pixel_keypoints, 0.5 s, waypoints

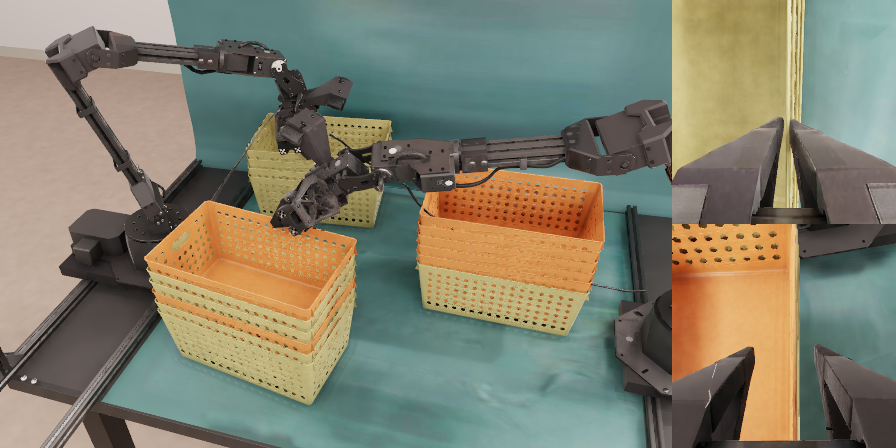R -86 -14 974, -73 34 59, 41 -47 78, 31. L -51 -140 1228, 27 71 65, -20 70 -68, 2. Camera 807, -4 -80 -60

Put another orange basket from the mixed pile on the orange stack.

R501454510445503523452494498 L456320500473398502476391498
